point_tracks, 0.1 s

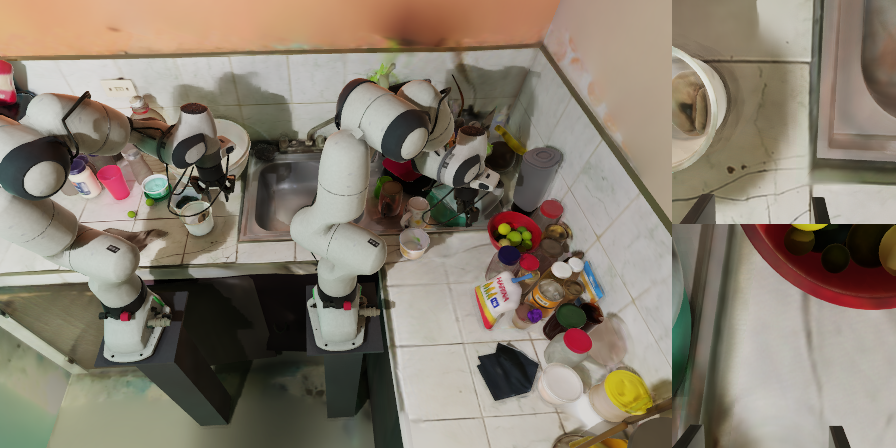R 435 -20 1377, 17 69 71, 20 68 -71, 66. L -389 -86 1347, -3 63 78, 100 -4 7, 52. Camera 1189, 0 -62 -78
0: (466.6, 191.7, 1.292)
1: (459.2, 209.7, 1.407)
2: (469.9, 226.7, 1.347)
10: (210.8, 171.9, 1.253)
11: (229.5, 197.7, 1.349)
12: (207.4, 198.6, 1.344)

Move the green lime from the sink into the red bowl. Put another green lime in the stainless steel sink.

0: (453.2, 190.8, 1.285)
1: (443.7, 210.2, 1.399)
2: (457.2, 226.2, 1.339)
10: (200.7, 171.0, 1.261)
11: (220.9, 196.8, 1.356)
12: (199.1, 197.6, 1.353)
